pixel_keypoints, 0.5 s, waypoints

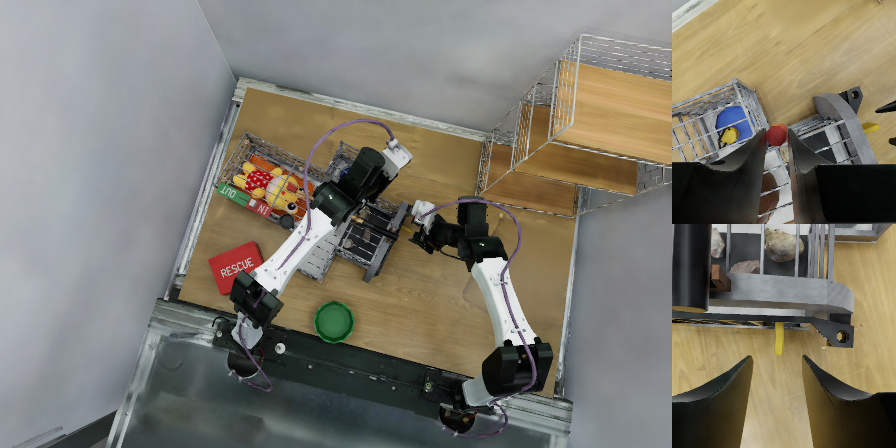R 217 22 1023, -70 -17 70, 41 -89 19, 44. L 113 -112 960, 57 -36 74, 66 74 -15, 18. Camera 1117, 0 -19 -98

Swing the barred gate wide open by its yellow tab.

R613522517570522517578495515 L519456503548442503540429502
